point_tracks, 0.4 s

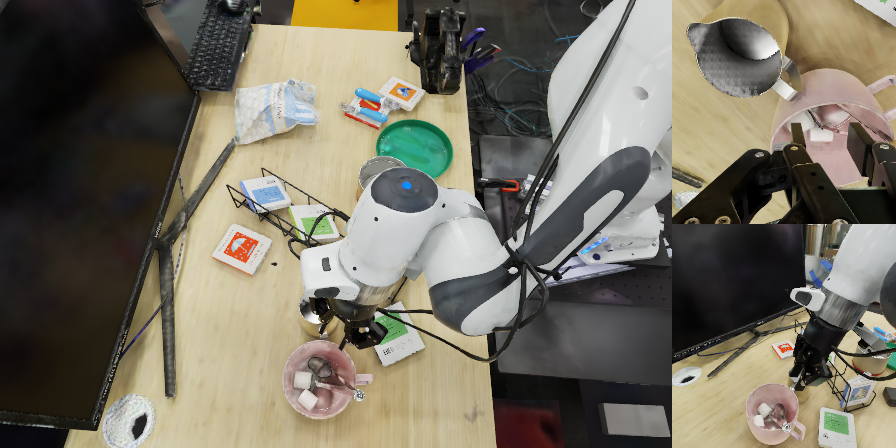R -1 183 710, -22 64 73, 79 56 -26, 36. Camera 854, 0 -46 -89
0: (353.2, 296.8, 0.623)
1: (321.9, 323.9, 0.718)
2: (348.7, 345.4, 0.703)

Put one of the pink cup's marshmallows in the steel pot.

0: (344.6, 330.0, 0.617)
1: (313.1, 355.0, 0.710)
2: (339.7, 377.2, 0.695)
